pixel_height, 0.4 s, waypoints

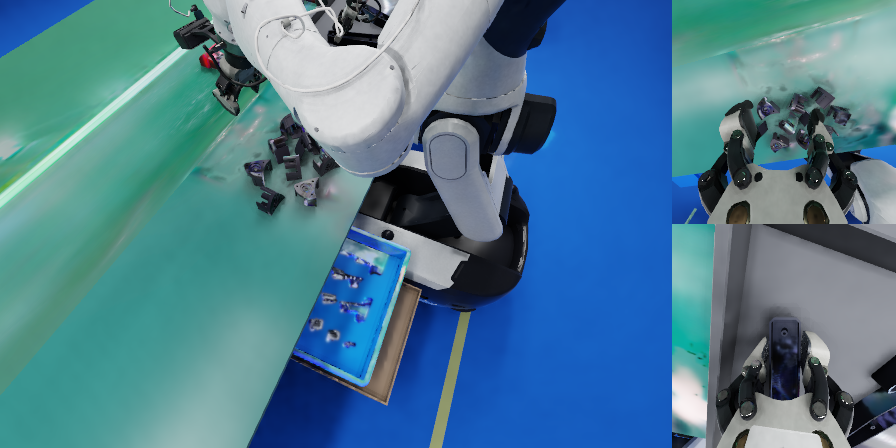R 31 612 1080, -42 91 4, 11 0 99, 43. L -193 453 552, -25 95 18, 58 0 81, 69. Camera 643, 4 88 46, 100 -4 0

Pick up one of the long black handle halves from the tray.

R337023078500500501457 L241098190500500500498
